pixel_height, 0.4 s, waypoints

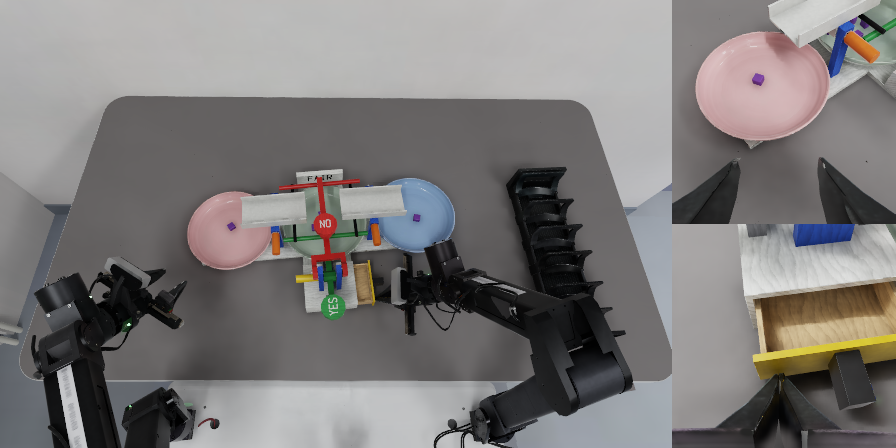R 109 880 234, -72 69 2, 5 3 100, 0. L -295 724 226, 37 65 67, 87 1 -49, 44. Camera 896, 1 90 43, 100 -1 0

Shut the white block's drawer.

R365295031503499506500 L171280172500500500501
